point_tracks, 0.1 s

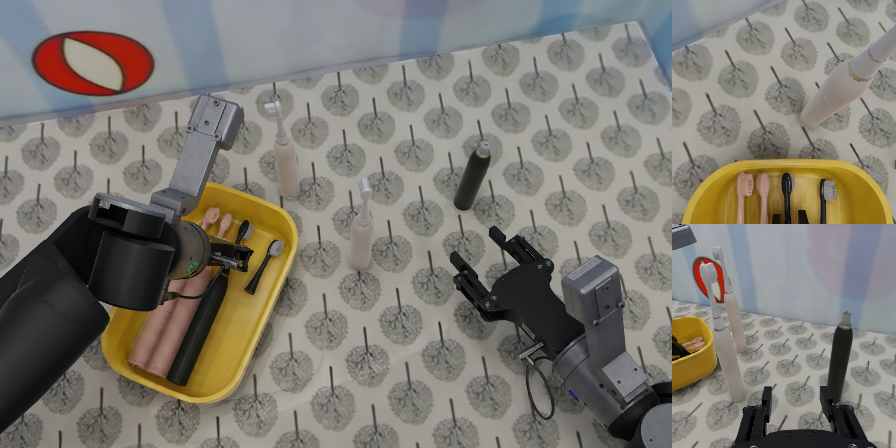R 155 30 776, -55 -65 53, 83 -49 26, 46. L -125 30 856, 19 5 98, 94 29 -20, 16. Camera 837, 0 -38 -93
0: (559.7, 334.1, 0.713)
1: (456.5, 267.5, 0.768)
2: (504.3, 237.1, 0.785)
10: (191.3, 248.3, 0.738)
11: (244.5, 254.1, 0.852)
12: (216.6, 245.0, 0.859)

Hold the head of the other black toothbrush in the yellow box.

0: (556.4, 343.8, 0.706)
1: (451.8, 276.9, 0.761)
2: (500.1, 245.9, 0.778)
10: (193.5, 248.8, 0.745)
11: (245.9, 254.7, 0.859)
12: (218.5, 245.8, 0.866)
